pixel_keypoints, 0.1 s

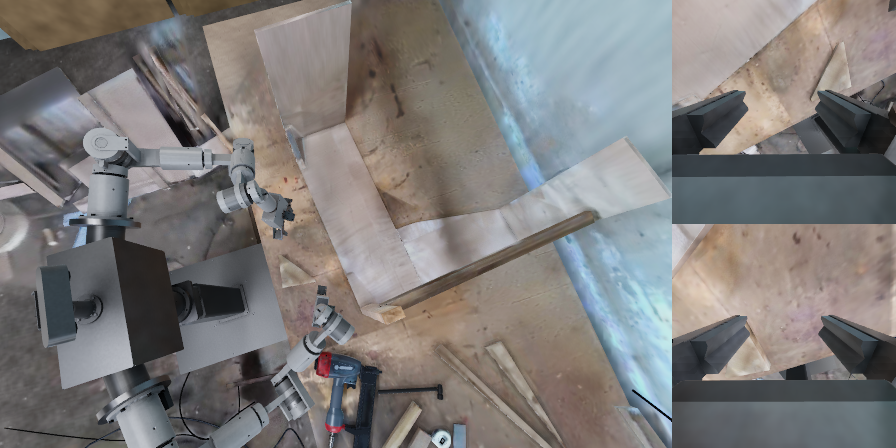R -68 316 1265, -9 16 98, -15 97 -17, 74. L -178 -4 1181, 10 24 97, -21 96 -21, 73. Camera 1404, 0 -23 -97

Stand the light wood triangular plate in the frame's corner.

R472594514476577514471611511 L443487500448521499455480501
